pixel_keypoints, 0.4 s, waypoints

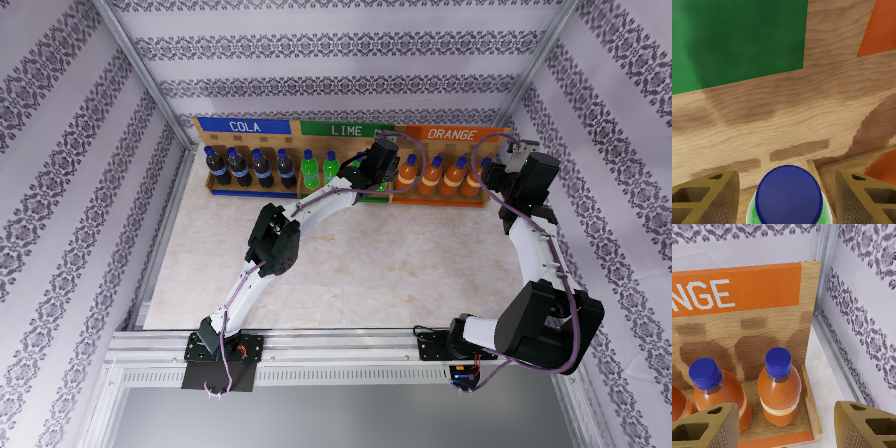R 436 -149 778, 20 -58 79, 98 17 -12, 47. L 145 -204 902, 31 -51 80, 94 30 -17, 47. Camera 848, -1 -49 -87

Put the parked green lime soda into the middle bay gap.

R677448500649413501680418500 L539416411561398419535387422
